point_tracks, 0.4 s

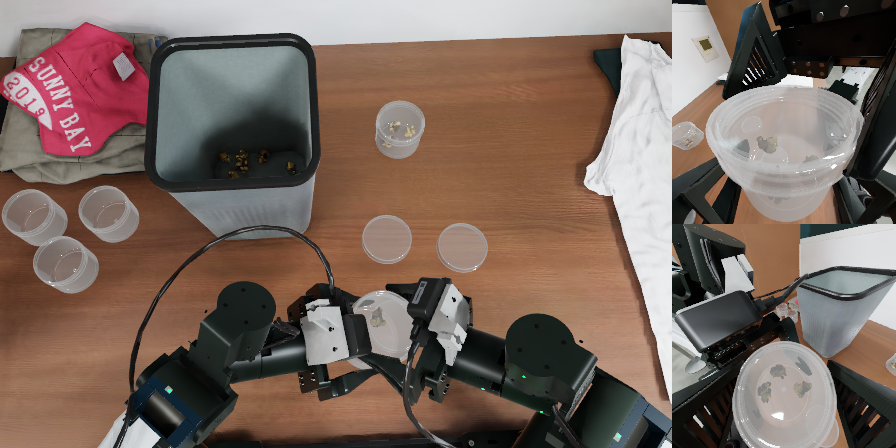R 51 111 636, -87 -26 42, 44 -79 43, 83. L 41 133 682, 91 -6 41, 20 93 -31, 79. Camera 922, 0 -36 -93
0: (486.7, 362.0, 0.586)
1: (361.9, 365.0, 0.613)
2: (399.2, 285.2, 0.658)
10: (274.8, 349.5, 0.633)
11: (379.6, 376.9, 0.667)
12: (361.7, 294.7, 0.698)

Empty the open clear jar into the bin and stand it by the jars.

0: (492.0, 326.3, 0.589)
1: (381.2, 366.9, 0.609)
2: (376.1, 308.3, 0.627)
10: (274.2, 312.2, 0.635)
11: (368.2, 362.4, 0.654)
12: (377.3, 312.6, 0.672)
